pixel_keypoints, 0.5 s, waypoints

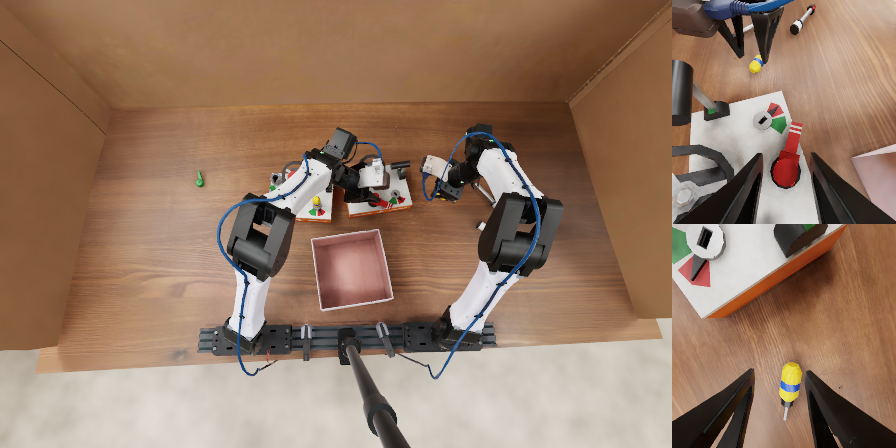R 300 -105 919, -26 20 95, 39 -87 29, 44. L 113 -85 865, 76 28 59, -11 95 -31, 39. Camera 899, 0 -31 -95

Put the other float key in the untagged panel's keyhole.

R629426515604460517609437513 L508431500539471499541438501
